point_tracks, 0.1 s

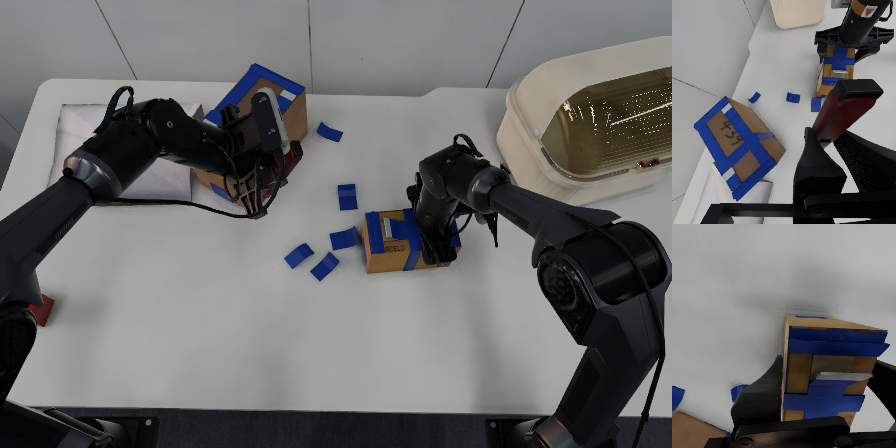R 162 19 846, 3 41 91, 15 90 -41, 91. L -90 -78 706, 50 10 86, 29 92 -28, 28. Camera 845, 2 -43 -90
0: (437.8, 204.5, 0.737)
1: (419.7, 207.0, 0.869)
2: (434.2, 263.8, 0.823)
10: (217.5, 152.8, 0.603)
11: (279.3, 186.0, 0.699)
12: (271.1, 157.4, 0.713)

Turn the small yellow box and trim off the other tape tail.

0: (440.6, 204.7, 0.729)
1: (422.0, 206.0, 0.863)
2: (439.2, 267.0, 0.813)
10: (178.7, 173.7, 0.601)
11: (226.9, 193.0, 0.715)
12: (224.1, 180.4, 0.718)
